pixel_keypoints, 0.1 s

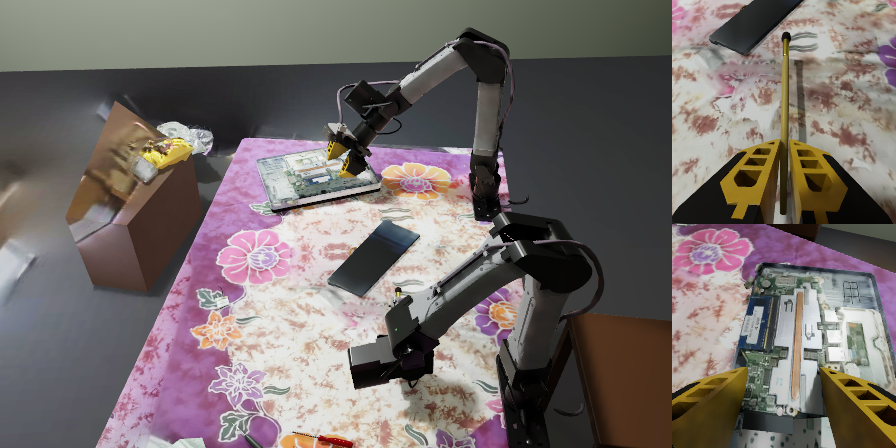R 3 -156 1549, -65 72 25, -41 -61 68, 68. L 126 239 1124, 3 8 100, 100 4 -3, 7. Camera 954, 1 -76 -65

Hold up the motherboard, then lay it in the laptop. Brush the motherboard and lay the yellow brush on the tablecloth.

R530364502504422509496408492 L570698501571684501561683501
